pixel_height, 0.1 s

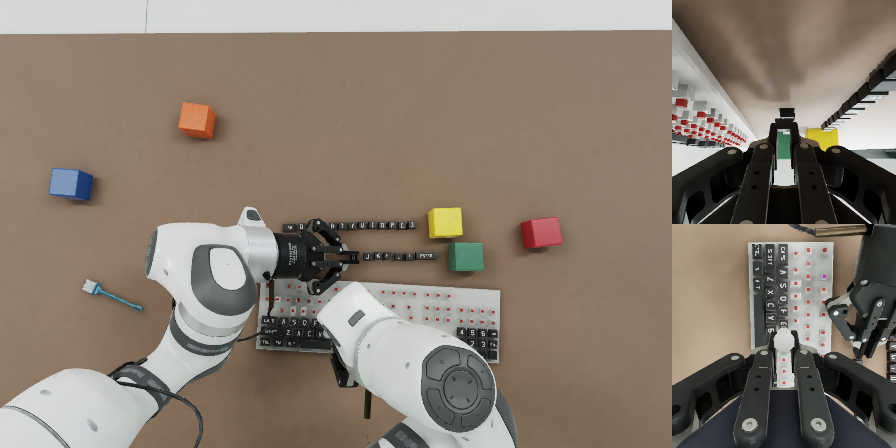R -7 731 -87, -32 95 2, 7 0 100, 15. L 23 833 31, 82 57 0, 0 0 100, 13. Camera 867, 0 99 11, 100 0 0

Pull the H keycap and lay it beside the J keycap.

R330331128500500503485 L354256024500499501487
